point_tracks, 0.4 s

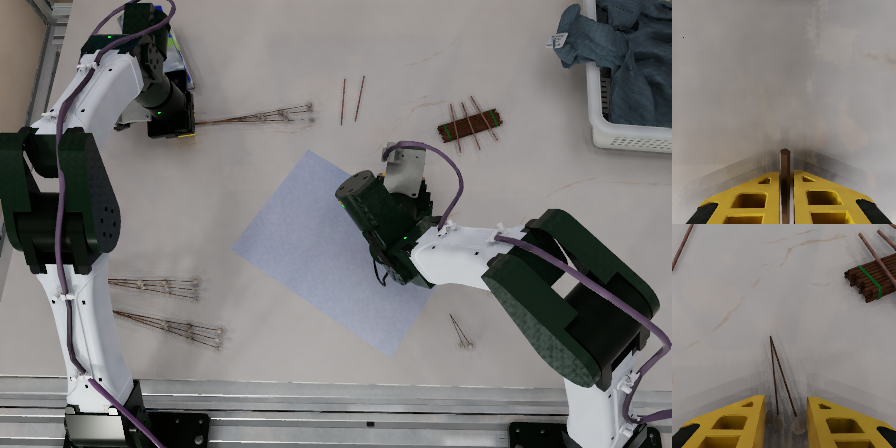R 104 -69 922, 17 -55 82, 99 11 -13, 18. L -251 -170 977, 11 18 98, -9 -98 19, 3. Camera 856, -4 -35 -93
0: (395.1, 221.8, 0.824)
1: (389.7, 179.1, 0.924)
2: (414.0, 181.5, 0.919)
10: (157.6, 94.4, 0.860)
11: (186.4, 116.3, 0.980)
12: (187.0, 129.2, 0.975)

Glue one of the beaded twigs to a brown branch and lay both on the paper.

0: (430.2, 226.4, 0.742)
1: (424.0, 195.4, 0.853)
2: (437.8, 196.2, 0.850)
10: (153.0, 79.4, 0.804)
11: (185.0, 107.3, 0.923)
12: (184.8, 119.1, 0.919)
